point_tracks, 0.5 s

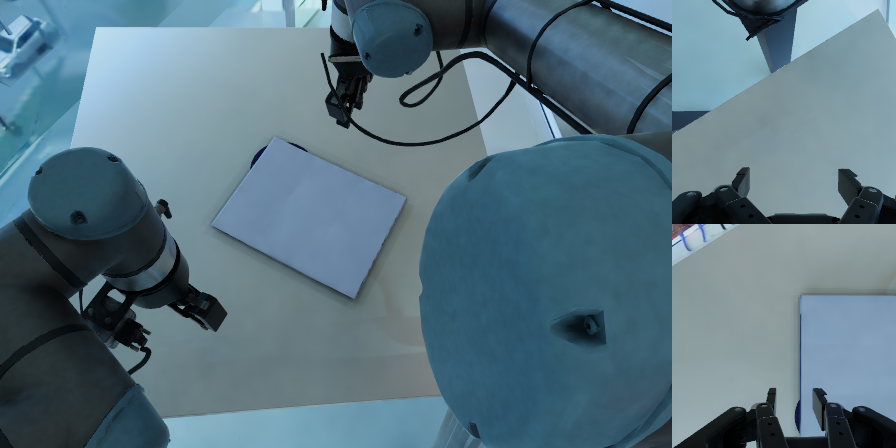R 22 -185 779, -5 45 89, -46 78 -42, 40. L -210 112 642, -5 45 89, -89 -43 16, 87. Camera 753, 5 -45 -89
0: (356.1, 55.6, 0.672)
1: (357.6, 99.2, 0.792)
2: (341.3, 124.3, 0.766)
10: (155.3, 275.9, 0.534)
11: (148.4, 288.9, 0.650)
12: (214.3, 324.9, 0.633)

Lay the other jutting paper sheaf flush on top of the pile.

0: (357.2, 51.3, 0.667)
1: (358.5, 95.6, 0.787)
2: (342.1, 120.8, 0.761)
10: (155.4, 276.0, 0.535)
11: (148.2, 288.9, 0.651)
12: (214.4, 325.2, 0.633)
